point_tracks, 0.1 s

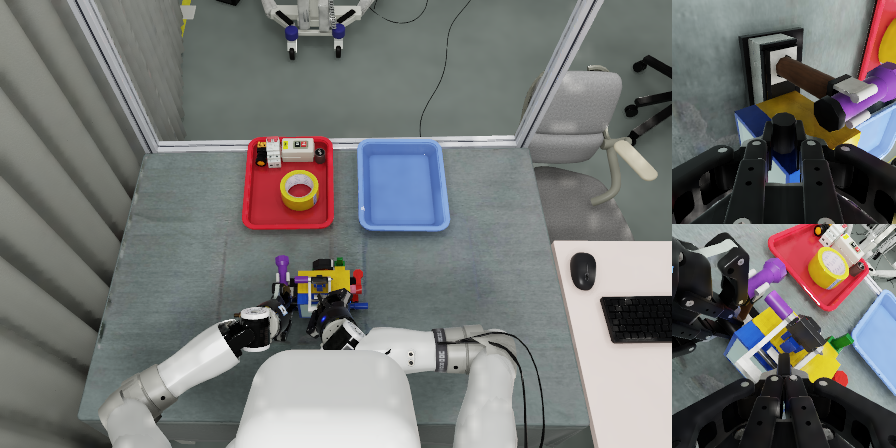R -31 169 1166, -24 -28 93, 66 -75 -6, 0. L -107 188 1231, 25 -11 96, -1 -99 -10, 19. Camera 1292, 0 -49 -87
0: (334.9, 323.9, 1.054)
1: (319.5, 302.5, 1.167)
2: (325.3, 295.9, 1.165)
10: (272.4, 317.5, 1.116)
11: (290.6, 295.3, 1.229)
12: (291.0, 311.6, 1.233)

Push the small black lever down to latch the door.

0: (334.0, 323.8, 1.062)
1: (319.2, 301.9, 1.174)
2: (325.5, 295.7, 1.173)
10: (272.4, 317.4, 1.116)
11: (290.6, 296.0, 1.229)
12: (291.0, 310.8, 1.233)
